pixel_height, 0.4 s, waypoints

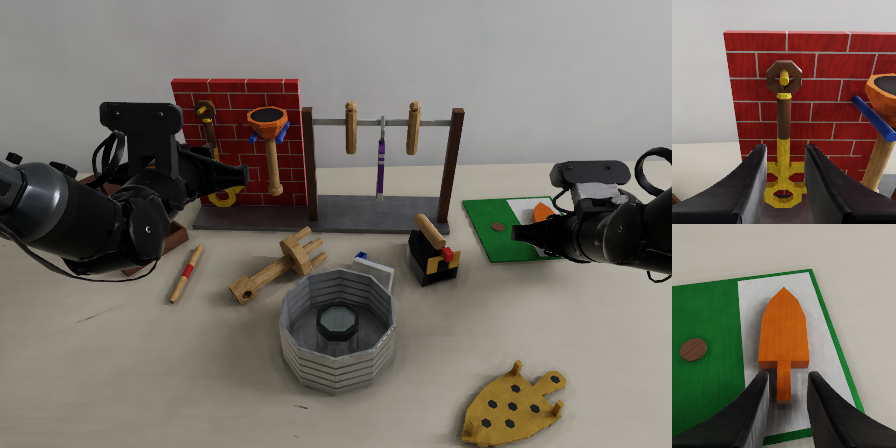R 310 424 498, 9 63 77, 99 1 -13, 24. L -186 292 518, 5 19 98, 100 1 -6, 23. Camera 452, -1 62 78, 100 2 0

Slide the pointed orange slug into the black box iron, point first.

R556237022499499501501 L197153160500500500501
